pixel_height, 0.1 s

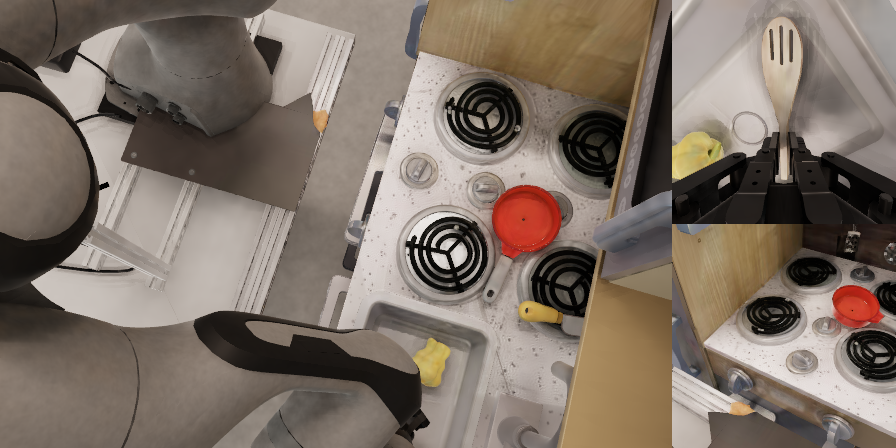R 60 876 -78, 6 97 22, -81 18 -55, 8. Camera 909, 0 98 22, 100 0 0

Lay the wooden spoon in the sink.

R381424033500500500495
